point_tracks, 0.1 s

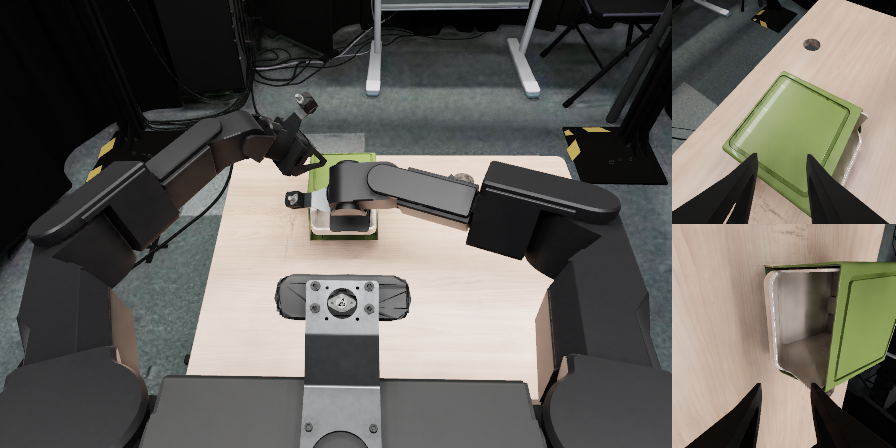R 27 -22 919, 5 19 98, 2 -98 19, 37. L -39 -131 967, 67 11 73, 51 65 -56, 37. Camera 846, -3 -64 -77
0: (349.1, 195.7, 0.801)
1: (350.5, 227.2, 0.913)
2: (350.9, 196.8, 0.924)
10: (267.6, 141.3, 0.879)
11: (323.0, 164.6, 0.950)
12: (308.7, 147.5, 0.983)

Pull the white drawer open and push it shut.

0: (349.2, 195.2, 0.800)
1: (350.2, 226.9, 0.912)
2: (350.7, 196.0, 0.923)
10: (265.0, 137.8, 0.875)
11: (321.3, 160.9, 0.946)
12: (306.7, 143.6, 0.978)
